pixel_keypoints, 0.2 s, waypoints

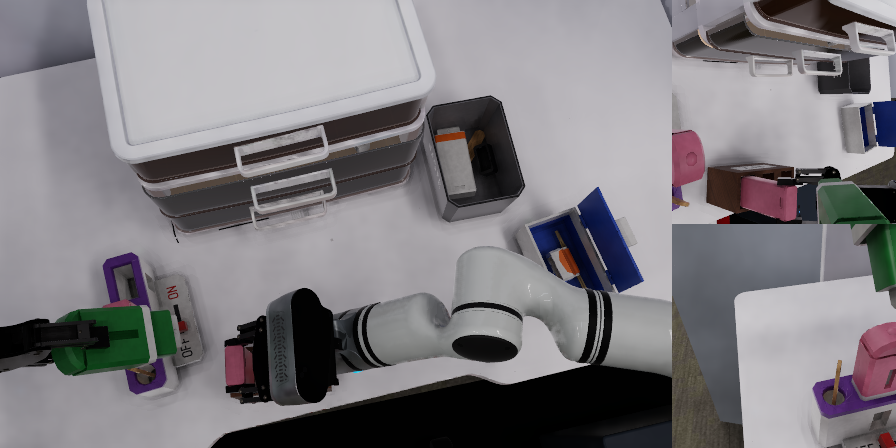R -106 156 799, -70 26 67, -8 -96 29, 44. L -225 105 638, 69 6 72, 69 -33 -64, 33. Camera 978, 0 -28 -96

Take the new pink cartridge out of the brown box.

R477682464402719476402690460 L118689501252673517241681484
